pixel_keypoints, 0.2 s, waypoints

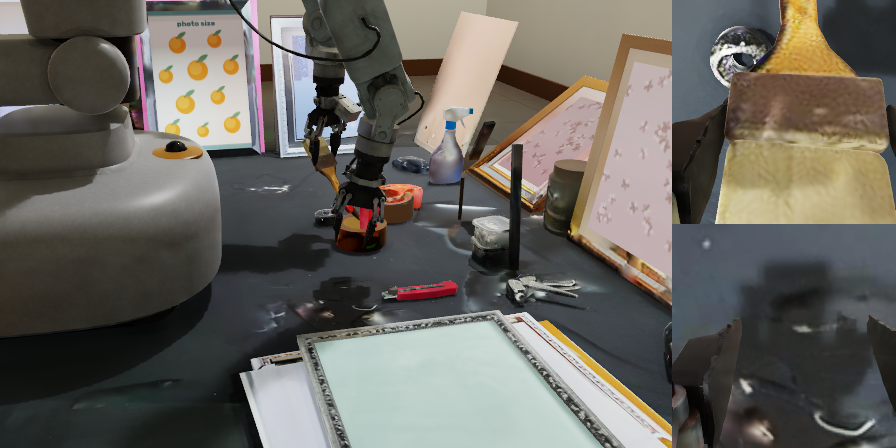R 28 34 1279, -21 91 36, 98 18 12, 53. L -26 -147 1470, -6 91 40, -61 28 -74, 67. Camera 600, 0 -93 -38

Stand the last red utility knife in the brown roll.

R533445495503531482540533498 L493326499483407509495401489
